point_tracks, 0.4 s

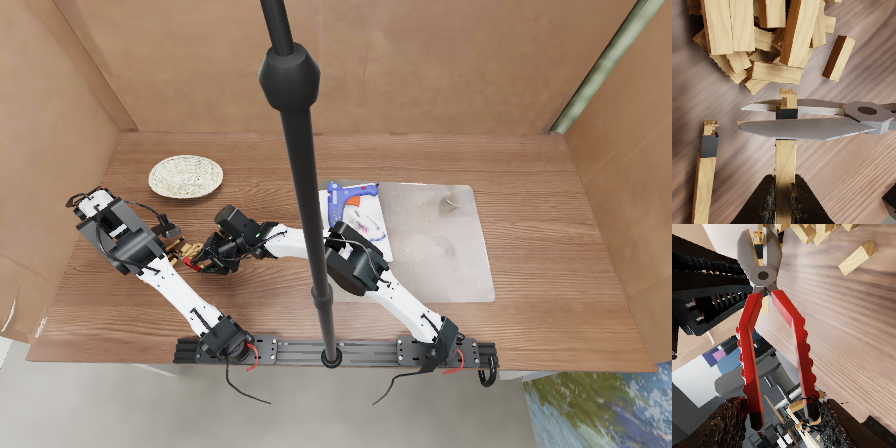R -361 110 969, -85 42 32, 53 66 53, 34. L -477 117 1023, 40 67 63, 73 18 -66, 7. Camera 991, -1 -49 -87
0: (234.3, 247.4, 0.931)
1: (192.4, 259.3, 0.955)
2: (207.1, 271.5, 0.983)
10: (133.7, 238.2, 0.948)
11: (167.8, 267.0, 1.014)
12: (163.7, 264.5, 1.032)

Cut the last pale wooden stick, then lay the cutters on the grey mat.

0: (234.3, 247.4, 0.931)
1: (193.1, 259.8, 0.956)
2: (206.4, 270.9, 0.982)
10: (133.7, 238.2, 0.948)
11: (167.3, 266.7, 1.017)
12: (164.3, 264.9, 1.030)
